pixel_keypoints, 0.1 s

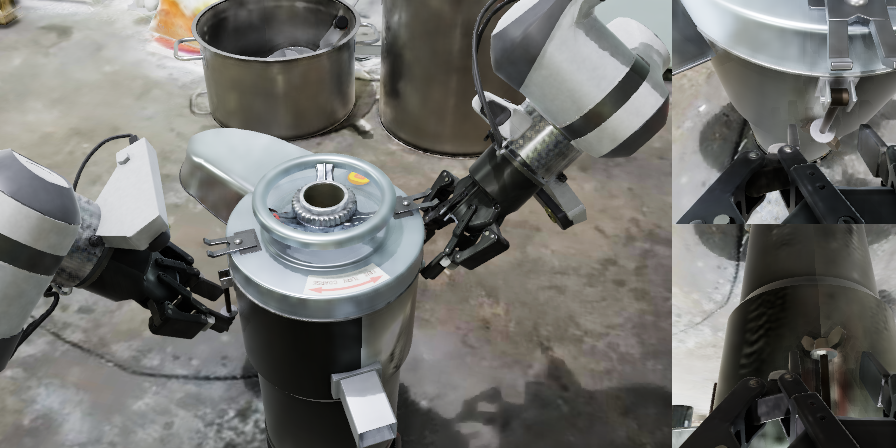R 109 41 814, -64 69 33, 31 63 -72, 48. L -137 96 755, 65 43 63, 30 62 -73, 48. Camera 428, -1 -76 -66

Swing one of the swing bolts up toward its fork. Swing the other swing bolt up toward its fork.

R650457514573535512593585516 L305579519396666520384604518
